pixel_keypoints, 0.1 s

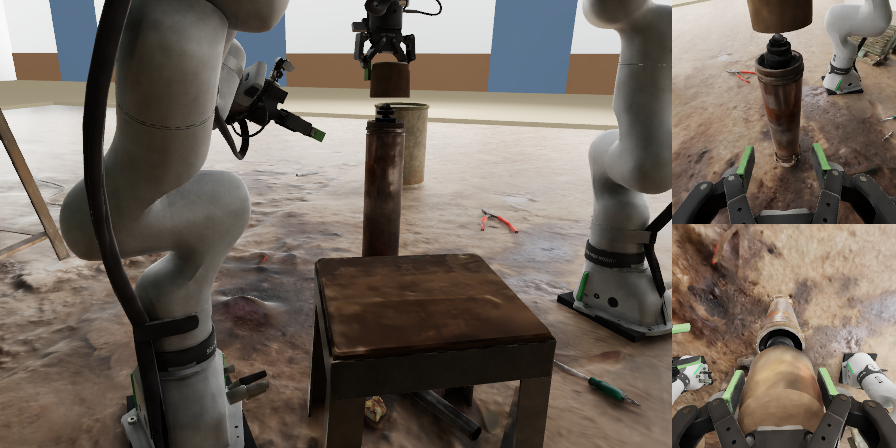R 115 -337 1202, 0 97 24, 92 -10 38, 85. L -46 -202 1154, 82 34 46, 37 30 -88, 68. Camera 555, 0 -95 -32

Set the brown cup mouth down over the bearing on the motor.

R549207499534287509558288497 L433331500486371502474362497
